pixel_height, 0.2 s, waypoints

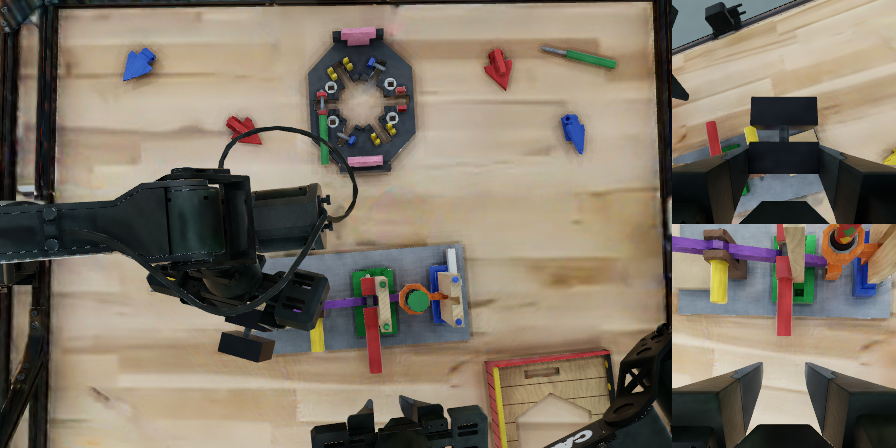R 35 749 -173, -14 94 31, 99 11 11, 33. L -117 707 -68, 9 83 -54, -95 24 21, 50. Camera 870, -3 100 5, 100 3 0

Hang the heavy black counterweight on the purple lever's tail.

R389406124500500501501 L258311166500484513457
